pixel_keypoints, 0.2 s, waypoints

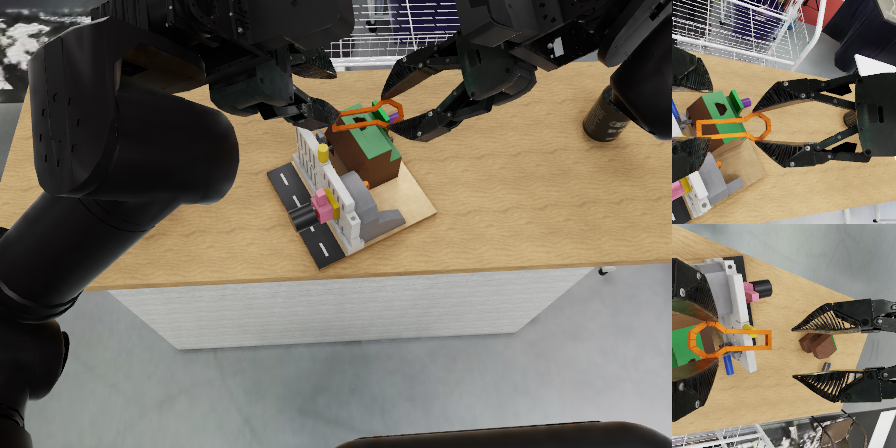R 70 -140 628, -69 22 68, -17 -97 15, 37. L -7 -148 580, 50 -3 86, 13 99 -4, 38. Camera 827, 0 -45 -89

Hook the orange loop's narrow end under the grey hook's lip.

R629253474545326484542303474 L442270514507350509499274516
